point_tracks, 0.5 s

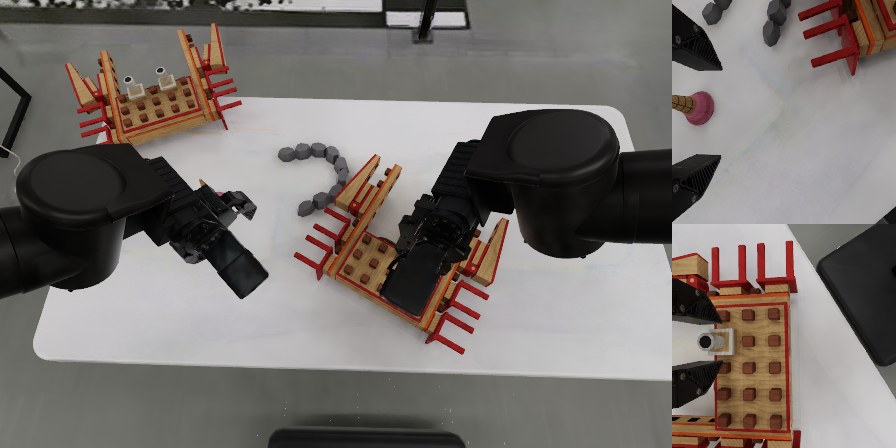R 134 56 625, 1 38 93, -86 -46 20, 37. L -183 15 662, 0 15 99, -72 68 -11, 82. Camera 740, 0 -39 -92
0: (437.3, 232.5, 0.514)
1: (436.8, 268.1, 0.619)
2: (404.2, 250.9, 0.631)
10: (204.2, 221.1, 0.544)
11: (204.5, 253.5, 0.657)
12: (250.0, 212.2, 0.668)

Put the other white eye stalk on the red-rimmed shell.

0: (437.1, 232.4, 0.514)
1: (436.8, 268.1, 0.619)
2: (404.2, 250.9, 0.631)
10: (170.3, 215.5, 0.552)
11: (175.1, 228.0, 0.672)
12: (221.3, 197.9, 0.671)
